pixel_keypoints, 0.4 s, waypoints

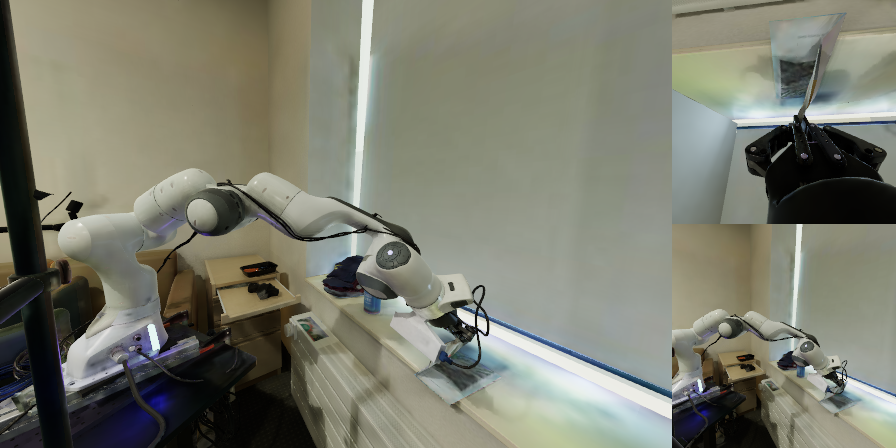R 322 290 588, 62 67 42, -43 -15 89, 9. Camera 481, 2 -99 -13

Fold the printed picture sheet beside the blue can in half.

R610658487632694497625686484
